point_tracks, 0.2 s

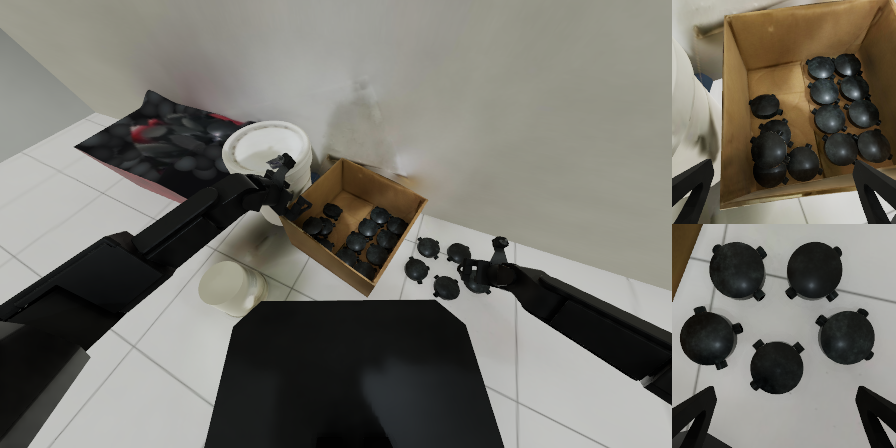R 448 153 599, 9 15 98, 98 18 -12, 99. L -112 -82 544, 51 -8 86, 70 62 -36, 99. Base. Camera 798, -1 -51 -86
0: (506.6, 276.7, 0.481)
1: (456.8, 268.2, 0.606)
2: (496.6, 276.1, 0.592)
10: (262.2, 193.4, 0.442)
11: (310.7, 207.8, 0.523)
12: (284.9, 184.7, 0.566)
base: (0.000, 0.000, 0.000)

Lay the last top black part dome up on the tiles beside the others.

done
